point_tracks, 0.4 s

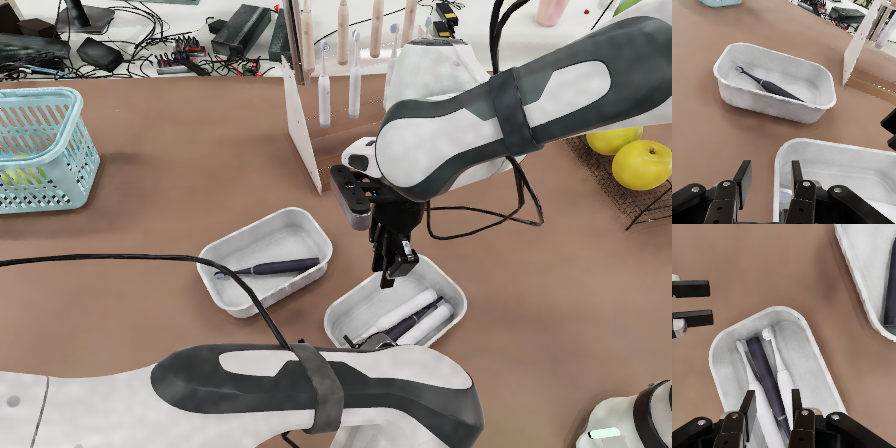R 76 78 695, -10 80 59, -28 -59 76, 32. L 6 193 648, -36 -24 90, 77 -62 14, 39. Camera 769, 0 -59 -80
0: (397.6, 211.6, 0.624)
1: (389.5, 283.8, 0.676)
2: (377.9, 261.9, 0.715)
10: (374.9, 401.3, 0.539)
11: (354.9, 339.7, 0.652)
12: (324.6, 365.9, 0.644)

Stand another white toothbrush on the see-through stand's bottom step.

0: (394.4, 225.9, 0.587)
1: (407.3, 289.4, 0.657)
2: (390.7, 265.3, 0.692)
10: (373.8, 401.2, 0.538)
11: (353.7, 340.1, 0.651)
12: (323.6, 366.5, 0.643)
